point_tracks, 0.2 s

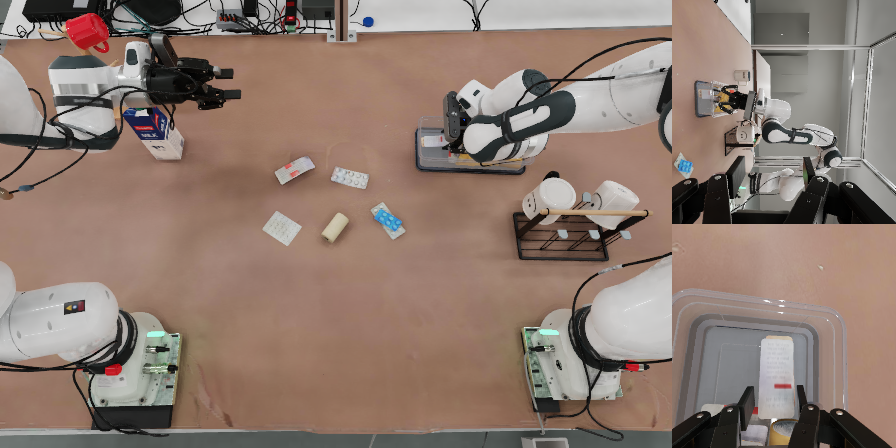R 320 -245 1162, -27 12 96, -2 -99 12, 45. L -221 -300 863, 100 -2 -1, -2 -36 -93, 61. Camera 1038, -2 -36 -93
0: (471.2, 124.5, 1.047)
1: (447.3, 150.3, 1.158)
2: (446.1, 128.7, 1.166)
10: (177.7, 86.0, 0.864)
11: (228.2, 71.1, 0.825)
12: (237.9, 96.6, 0.900)

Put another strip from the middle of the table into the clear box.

0: (471.2, 124.4, 1.047)
1: (447.3, 150.1, 1.158)
2: (446.1, 128.5, 1.166)
10: (177.6, 86.3, 0.864)
11: (228.2, 71.4, 0.825)
12: (237.8, 96.9, 0.900)
